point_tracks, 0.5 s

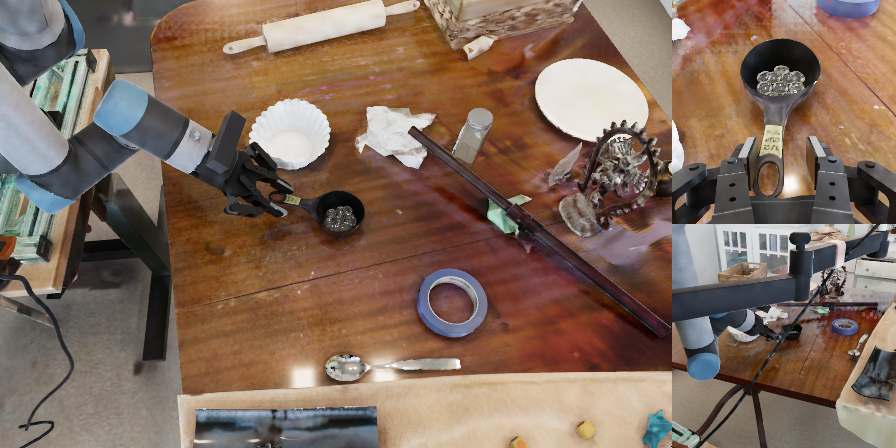R -97 -44 800, 73 43 53, -19 87 -45, 36. Camera 738, 0 -46 -89
0: (219.2, 164.0, 0.737)
1: (283.5, 185.1, 0.812)
2: (275.7, 212.6, 0.787)

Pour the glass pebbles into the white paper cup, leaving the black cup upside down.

0: (219.3, 165.8, 0.739)
1: (283.3, 186.4, 0.815)
2: (275.6, 214.0, 0.790)
